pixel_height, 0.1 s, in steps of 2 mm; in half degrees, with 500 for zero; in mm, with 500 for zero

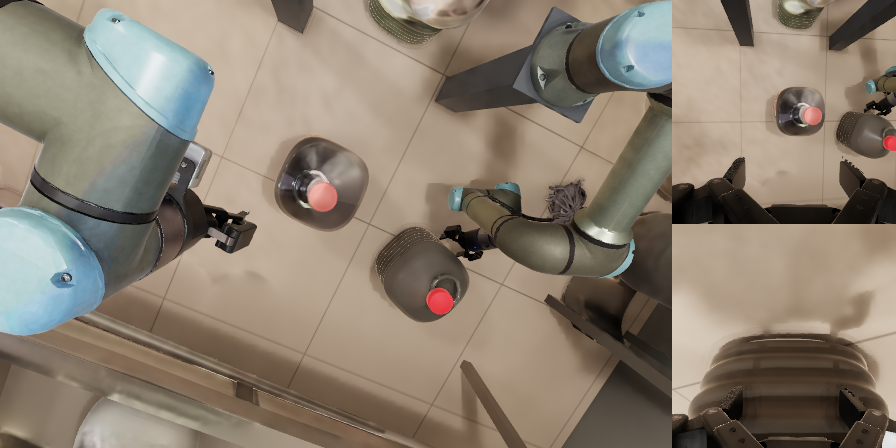R 475 1421 -415, -43 82 -39, 68 1 -73, 87. L -140 543 -96, 10 99 -5, 90 -12 -42, 87. Camera 1531, 4 97 -22, 100 -5 0

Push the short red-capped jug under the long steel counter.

R448249059500500500501 L211204494500500500501
